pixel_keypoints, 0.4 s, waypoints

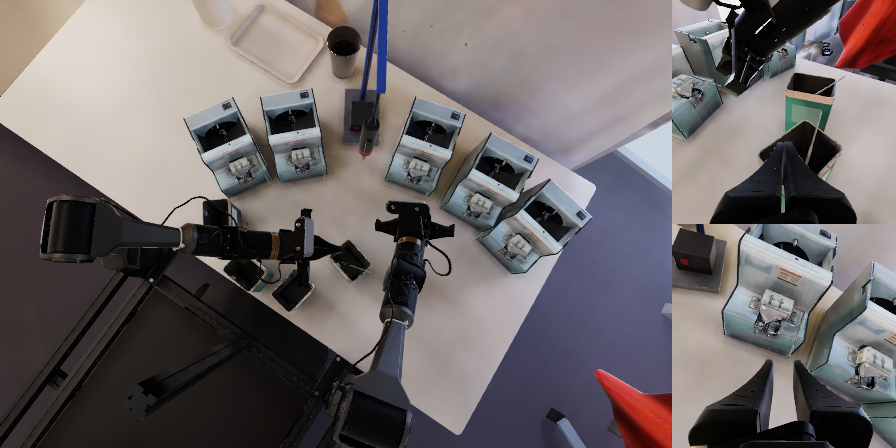R 184 -36 859, 27 -61 75, 95 7 -29, 15. L -1 56 825, 90 8 43, -2 99 -16, 0. Camera 989, 1 -17 -98

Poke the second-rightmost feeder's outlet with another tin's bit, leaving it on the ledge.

R567543437560505464571497464 L447534500500545500500532500
